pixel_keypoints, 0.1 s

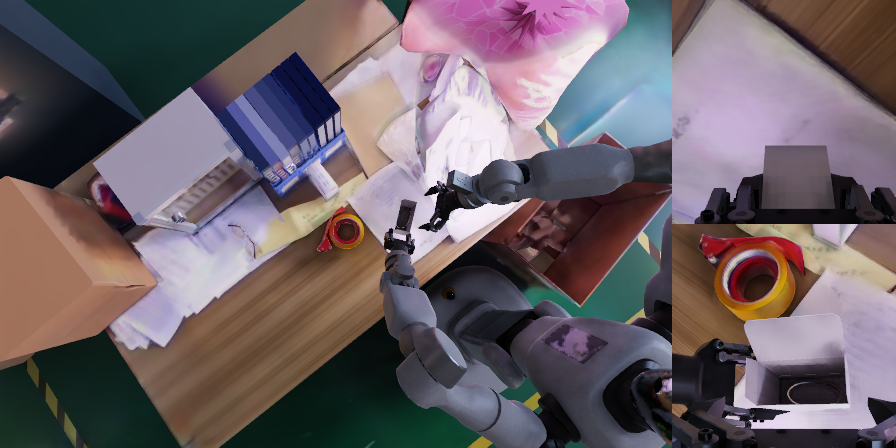R 246 -35 1199, -45 19 87, 24 -92 32, 102. L 207 21 1352, 14 -47 87, -97 -24 3, 48. Camera 1390, -1 -8 -100

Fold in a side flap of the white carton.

R612466500581510500588453500 L563537499554506499571512500
